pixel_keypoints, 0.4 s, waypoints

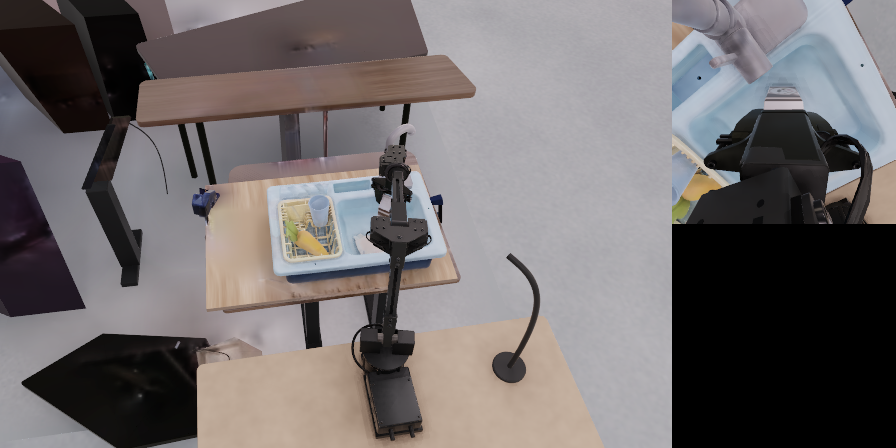R 127 -54 1375, -1 62 78, 89 36 -27, 38. Camera 1146, 1 -64 -77

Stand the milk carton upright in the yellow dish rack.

R559392474551446472559452478
